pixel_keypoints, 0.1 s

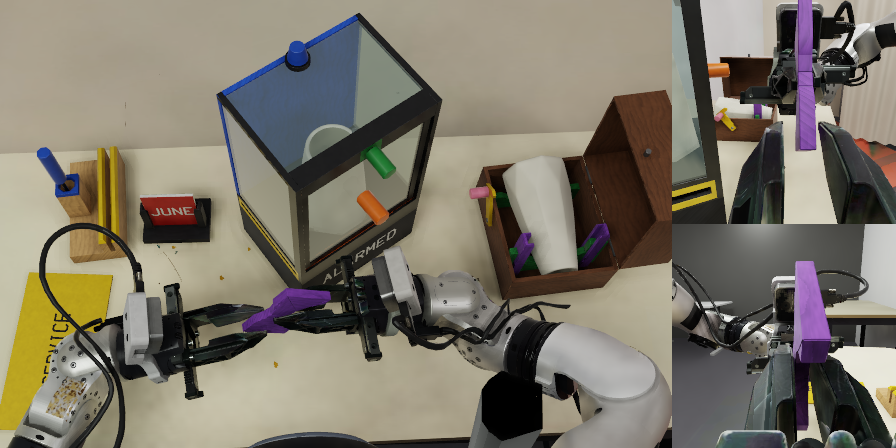R -47 82 728, -96 5 -27, -17 -88 44, 8. L -78 95 745, 97 -24 -7, 19 88 -44, 18. Camera 875, 1 -44 -90

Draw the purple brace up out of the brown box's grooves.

R570614500451645503449615498 L303691499424665504421636494
